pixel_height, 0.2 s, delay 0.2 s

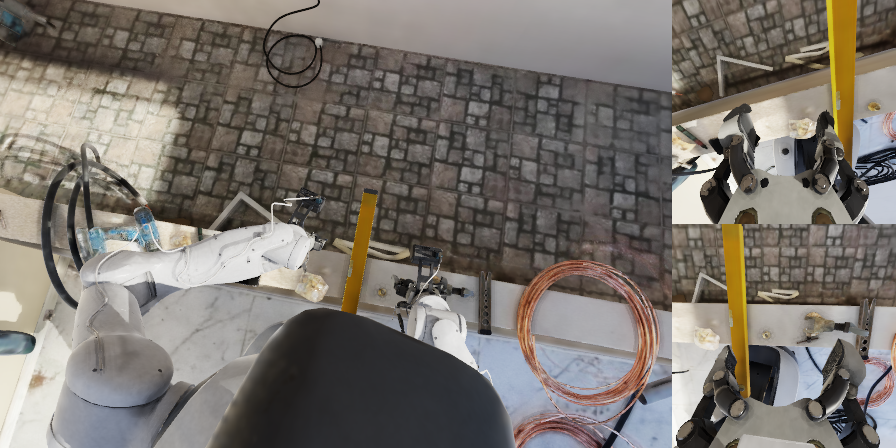R 207 1021 116, 4 87 50, 99 4 -15, 120. L -76 1061 244, 16 94 31, 91 -1 -42, 81. Camera 1214, 0 97 25, 100 0 0

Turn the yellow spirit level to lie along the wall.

R434281216500501499501 L307235152500500501503
